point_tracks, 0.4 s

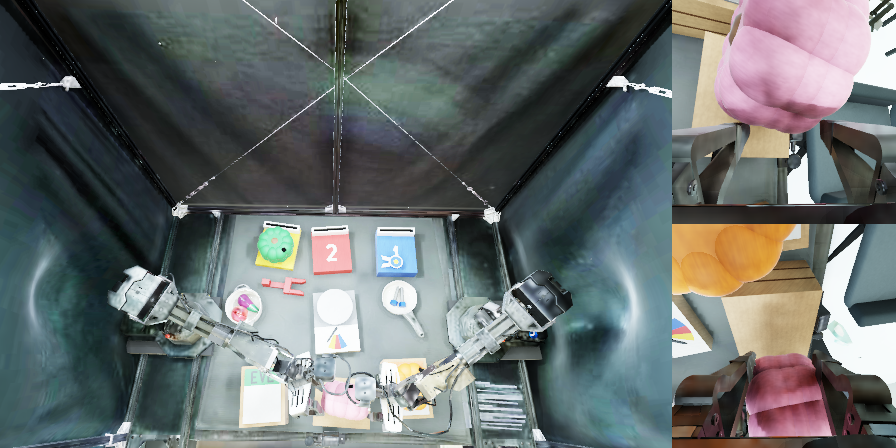R 86 465 956, -51 49 71, -3 81 -58, 52. L -36 453 942, 57 66 49, -2 61 -79, 53. Camera 1244, 1 -44 -90
0: (398.2, 395.3, 0.871)
1: (368.9, 387.6, 0.977)
2: (369.5, 418.0, 0.935)
10: (292.3, 379.4, 0.883)
11: (321.0, 415.1, 0.913)
12: (322.5, 386.9, 0.971)

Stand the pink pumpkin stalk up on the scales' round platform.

0: (388.7, 386.0, 0.861)
1: (357.7, 372.0, 0.966)
2: (357.6, 402.2, 0.935)
10: (292.0, 377.2, 0.876)
11: (323.6, 405.0, 0.923)
12: (323.9, 375.9, 0.971)
